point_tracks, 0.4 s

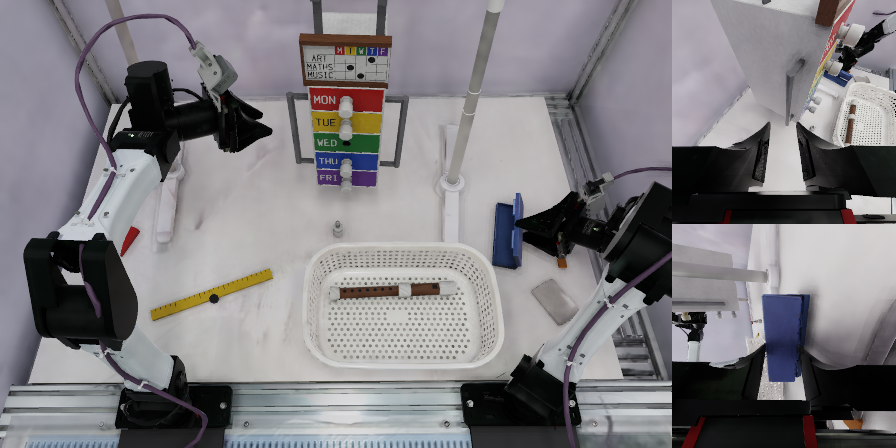R 390 9 1027, -70 -34 63, 42 51 75, 50. L -134 -183 882, 87 -30 39, 47 75 -46, 38. Camera 944, -2 -51 -86
0: (585.3, 249.8, 0.952)
1: (523.6, 219.5, 1.001)
2: (528.3, 236.5, 1.053)
10: (193.4, 136.4, 0.835)
11: (266.8, 131.3, 0.868)
12: (253.7, 109.7, 0.895)

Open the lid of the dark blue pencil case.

0: (582.9, 251.7, 0.959)
1: (523.3, 225.2, 1.019)
2: (524.4, 231.8, 1.040)
